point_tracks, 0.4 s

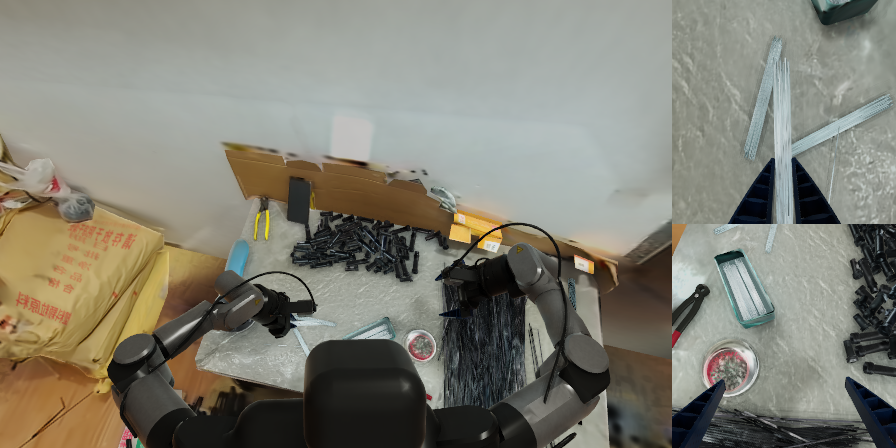R 292 199 1203, -60 39 70, 0 -87 49, 98. L -125 288 1269, 41 42 81, 7 87 -49, 12. Camera 1313, 2 -49 -87
0: (477.7, 283.2, 1.119)
1: (444.4, 317.0, 1.174)
2: (439.3, 276.4, 1.232)
10: (271.3, 312.5, 1.172)
11: (293.1, 328.4, 1.261)
12: (292.9, 317.6, 1.277)

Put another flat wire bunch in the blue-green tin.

0: (477.7, 283.3, 1.119)
1: (444.3, 317.1, 1.174)
2: (439.3, 276.5, 1.232)
10: (283.9, 316.4, 1.167)
11: (305.7, 329.1, 1.260)
12: (305.1, 322.4, 1.270)
